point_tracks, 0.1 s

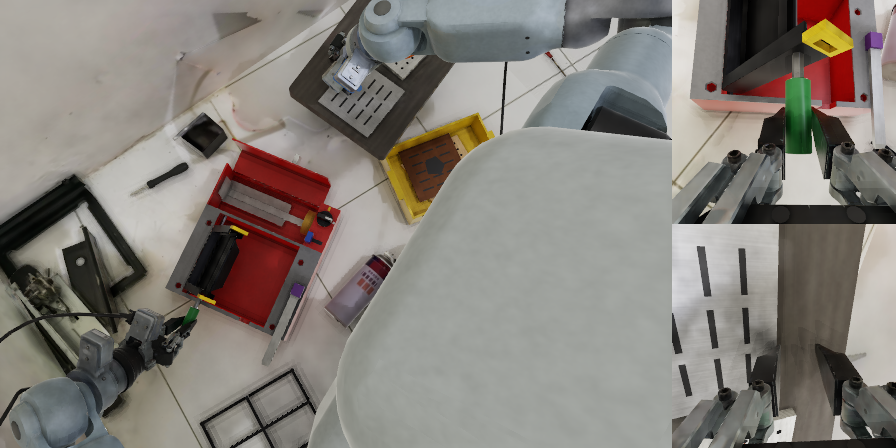R 5 -327 1107, -26 -11 96, -78 -56 -28, 28. L -274 181 1001, 39 -27 88, 90 32 -30, 19. Camera 1200, 0 -20 -98
0: (356.0, 53.3, 0.992)
1: (347.4, 72.3, 1.114)
2: (329.4, 57.3, 1.100)
10: (143.1, 352.6, 0.895)
11: (197.3, 325.2, 0.995)
12: (180.3, 317.4, 1.007)

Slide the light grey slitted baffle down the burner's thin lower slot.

0: (368.0, 61.9, 0.992)
1: (358.7, 80.3, 1.114)
2: (340.8, 65.5, 1.101)
10: (143.1, 352.6, 0.895)
11: (193.2, 323.4, 0.998)
12: (184.4, 319.3, 1.004)
